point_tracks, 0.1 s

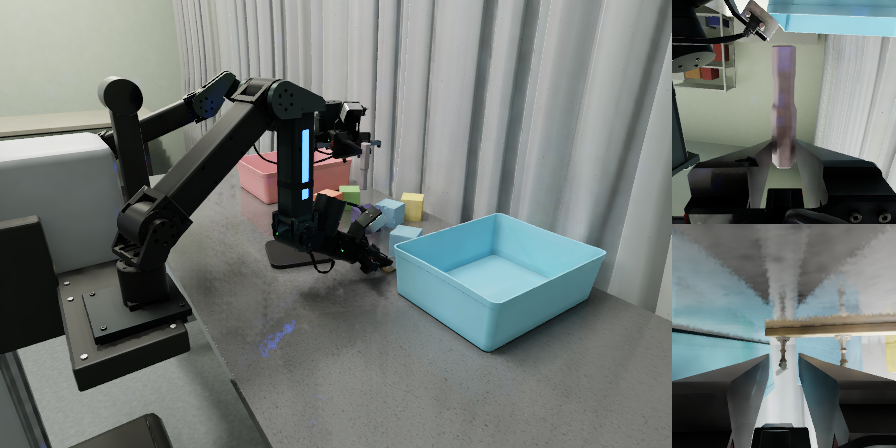R 107 80 952, 83 28 49, -38 -36 85, 23. L 62 -161 966, 42 34 -84, 90 -12 41, 22. Camera 470, -1 -92 -39
0: (340.0, 246.2, 0.893)
1: (389.7, 264.6, 0.934)
2: (380.4, 256.1, 0.970)
10: (340.5, 141.5, 1.066)
11: (372.1, 151.0, 0.975)
12: (355.6, 151.9, 0.957)

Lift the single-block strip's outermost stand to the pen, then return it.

0: (342.0, 247.8, 0.896)
1: (391.4, 266.4, 0.936)
2: (381.7, 257.9, 0.974)
10: (340.6, 141.5, 1.067)
11: (367.9, 151.3, 0.970)
12: (360.0, 151.7, 0.962)
